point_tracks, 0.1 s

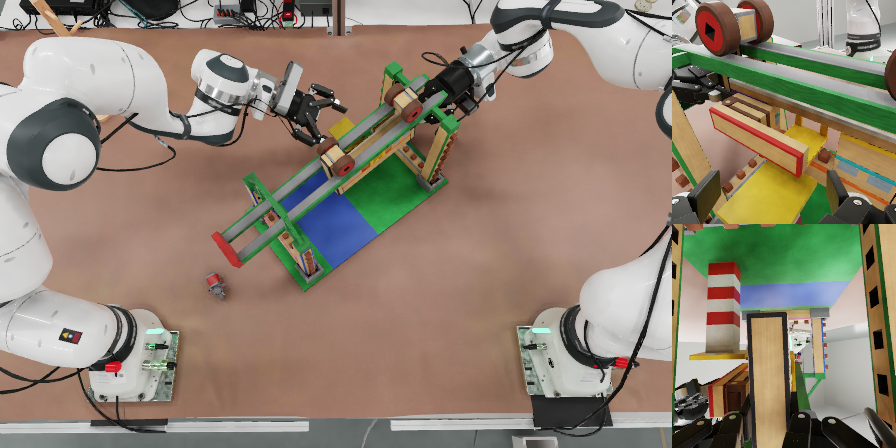R 177 -256 981, -76 64 5, 61 74 -29, 32. L 11 -239 993, 90 36 26, -31 93 -22, 86. Camera 1036, -1 -35 -94
0: (446.7, 87.1, 0.976)
1: (401.6, 112.4, 0.989)
2: (415.6, 126.5, 0.974)
10: (295.6, 106.1, 0.962)
11: (333.7, 146.2, 0.981)
12: (346.8, 108.7, 1.005)

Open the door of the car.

0: (446.6, 87.9, 0.978)
1: (406.0, 117.6, 0.985)
2: (411.6, 123.1, 0.979)
10: (297.4, 104.6, 0.957)
11: (336.3, 144.4, 0.974)
12: (349.4, 106.0, 0.996)
